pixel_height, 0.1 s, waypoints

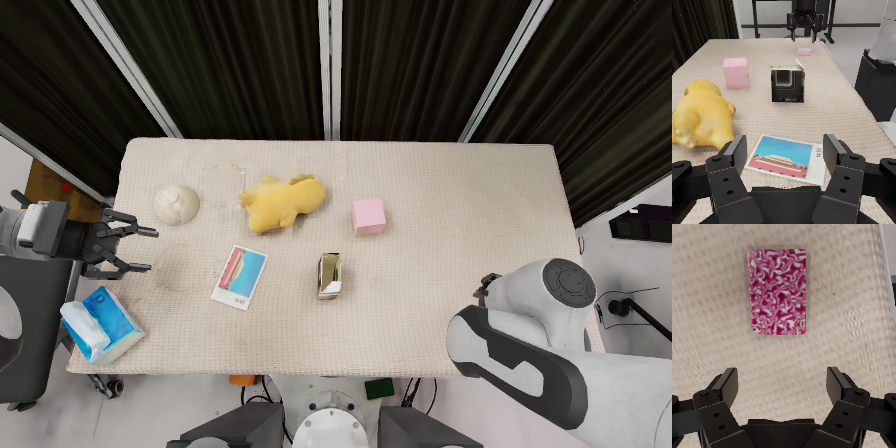R 313 795 102, 0 100 1, -29 1 -96, 71. L -369 693 211, 93 38 -4, -4 0 -100, 60. Camera 871, 1 93 36, 100 -1 0

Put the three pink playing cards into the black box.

R481315061499497500501 L147250177500500500501
